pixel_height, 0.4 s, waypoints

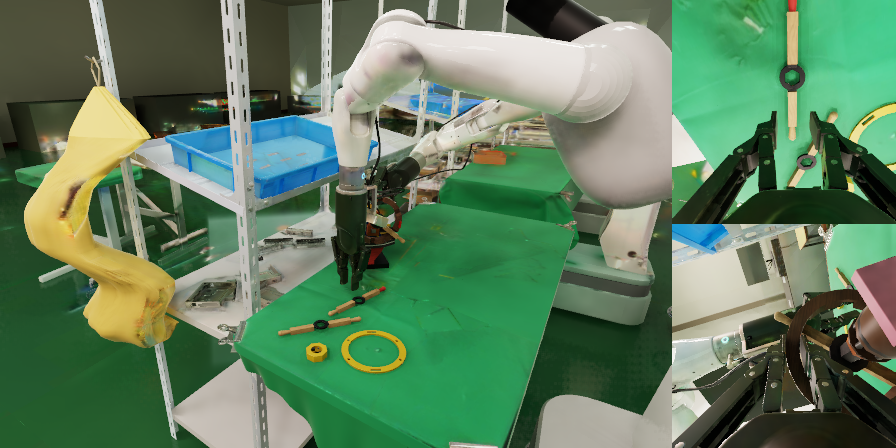R 91 316 1017, -57 19 -80, 30 95 2, 16. L 34 483 866, 0 100 -1, 65 0 -76, 35. Camera 551, 0 35 94, 100 0 0

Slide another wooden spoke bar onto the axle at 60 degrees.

R370200235500500500484 L349302014500500499496
